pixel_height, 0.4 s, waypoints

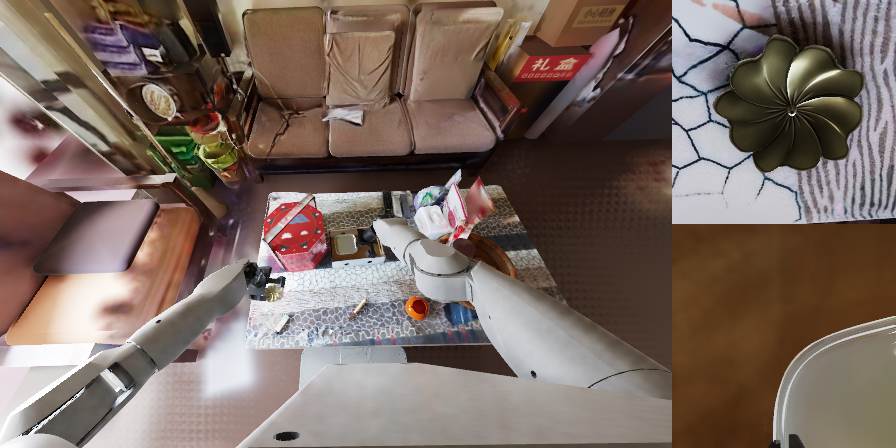R 87 955 457, -49 87 -4, -87 -49 -9, 3. L -321 906 236, 0 100 0, -4 0 -100, 89. Base. Camera 998, -2 86 52, 100 2 0

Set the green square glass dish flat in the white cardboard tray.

R357245032500500500497 L266287094500500500500 B500500500
